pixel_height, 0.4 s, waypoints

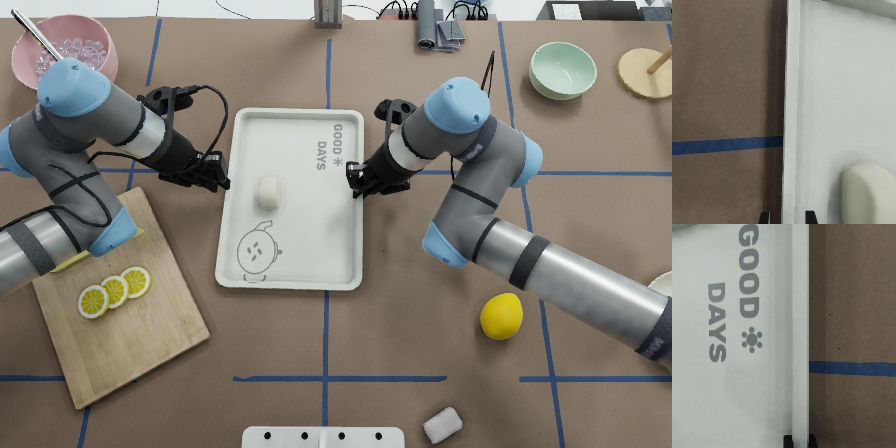R 53 771 348, -39 92 -1, 92 39 -3, 12. L -217 746 353, 41 91 -1, 91 -41 -1, 27. Camera 794, 1 94 34, 100 -1 0

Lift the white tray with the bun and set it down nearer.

R360192023500500500488 L228188021500502499499
